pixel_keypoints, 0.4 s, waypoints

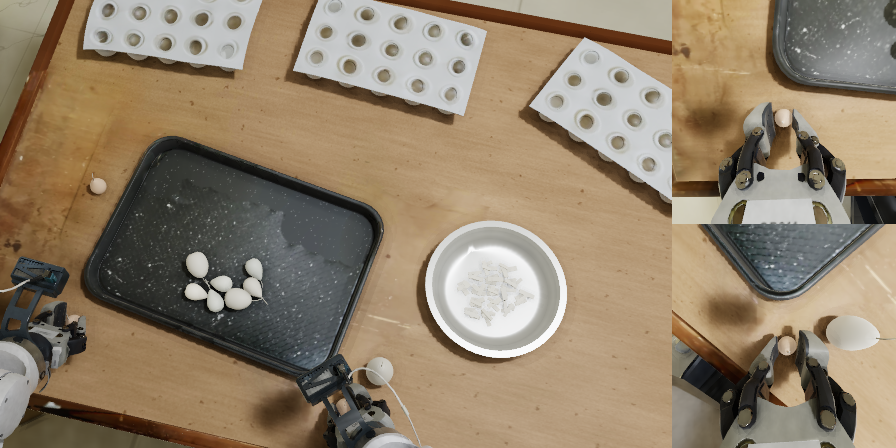R 11 259 1065, -29 -19 94, 87 -47 17, 23. L -391 143 1107, 14 -26 96, 97 22 -8, 23. Camera 1111, 0 -33 -94

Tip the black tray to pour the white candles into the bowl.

R536813476490771477527739480 L197686496259645496221630497
